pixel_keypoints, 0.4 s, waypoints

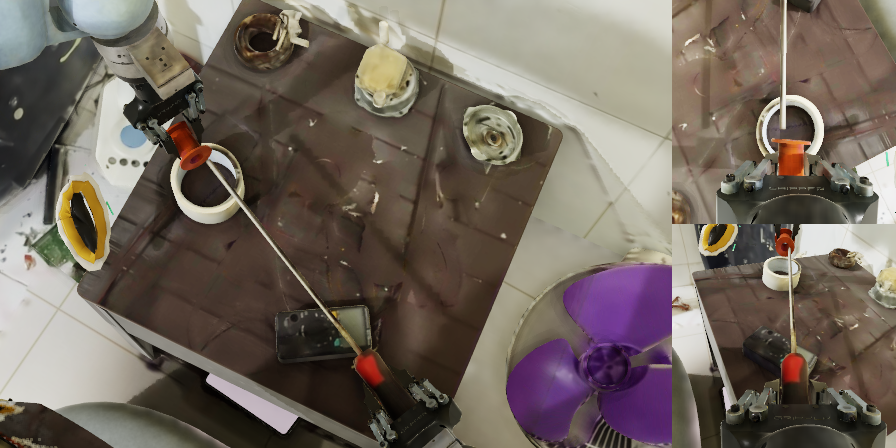R 49 174 1116, -37 -38 85, 79 -62 6, 33. L -180 -93 1213, 14 47 87, -80 57 -18, 28. Camera 1203, 0 -31 -95

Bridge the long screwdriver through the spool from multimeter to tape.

R583832496529748498544731496 L324300500346392502360379498
